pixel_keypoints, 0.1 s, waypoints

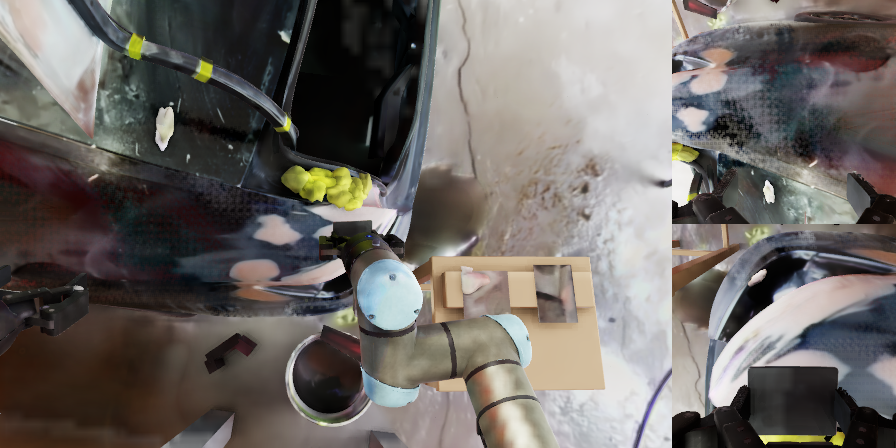R 31 23 898, -12 -22 97, -99 2 -12, 69. L -351 64 603, 1 -28 96, -99 -13 -3, 87. Camera 2003, 6 -23 -97

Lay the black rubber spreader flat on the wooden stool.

R533553478534524479507525484
